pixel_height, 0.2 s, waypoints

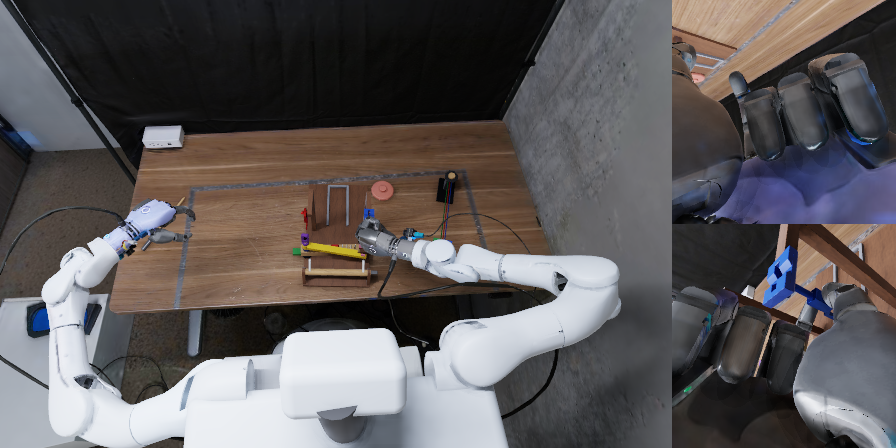R 106 1108 619, -8 24 97, 100 0 9, 9, tips -55 -157 232, -54 -172 233, -27 -148 136, -6 -149 133, 15 -156 127. L -407 1031 559, 36 91 20, 10 -25 96, 34, tips -55 151 229, -54 193 229, -23 156 128, -5 159 123, 14 165 116. Camera 1304, 0 87 48, 100 0 0

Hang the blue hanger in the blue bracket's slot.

R368221202501499501491t500501500i500500500m500500500 L190227273500500499503t500500500i500499500r500500500
